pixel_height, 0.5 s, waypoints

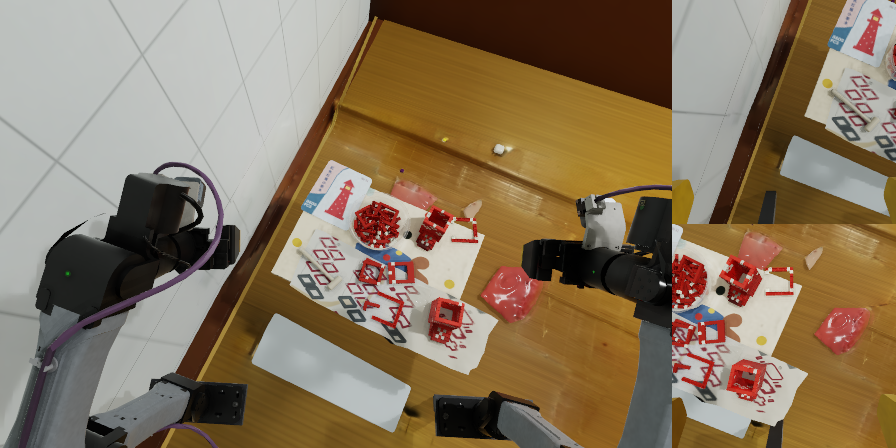R 377 593 179, 0 89 47, 100 2 -4, 93. L -221 587 206, 3 88 48, 100 -1 -5, 93. Camera 997, 1 93 36, 100 -1 0

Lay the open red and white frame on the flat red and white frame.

R545248352493501500484
